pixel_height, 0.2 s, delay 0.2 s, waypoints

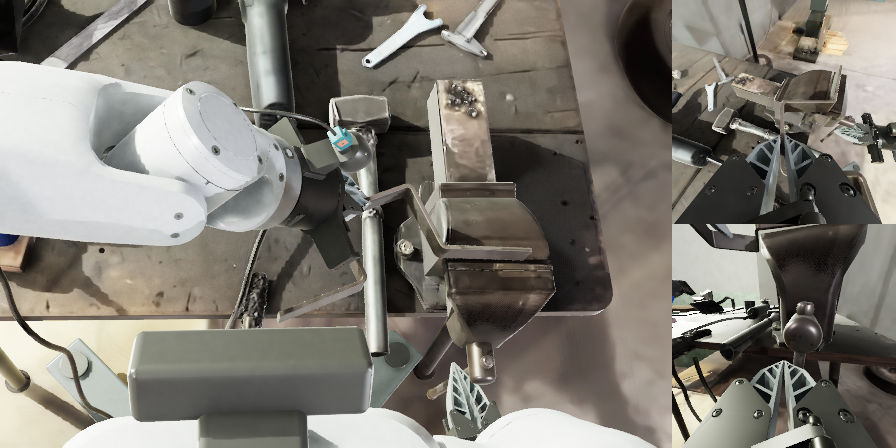R 238 830 179, -21 14 97, 98 2 21, 0. L 99 650 302, 61 74 28, 41 0 -91, 5. Camera 847, 11 91 39, 99 -12 0

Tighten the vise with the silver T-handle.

R518366049501502498500 L358205197499500499495
